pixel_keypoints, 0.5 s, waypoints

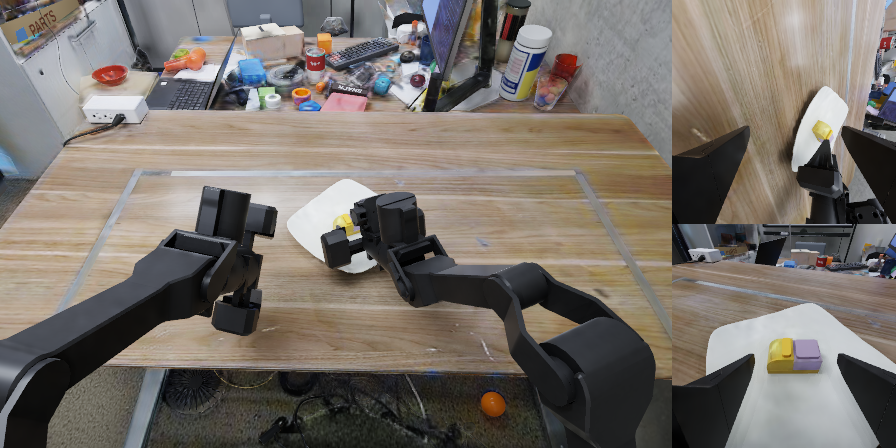R 43 0 781, -34 -33 88, 93 -28 25, 76. L -119 65 667, 16 3 99, 18 -98 0, 84. Camera 635, 0 -68 -74

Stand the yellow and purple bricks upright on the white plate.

R570537393507510405563484411 L396569500433511500421609500
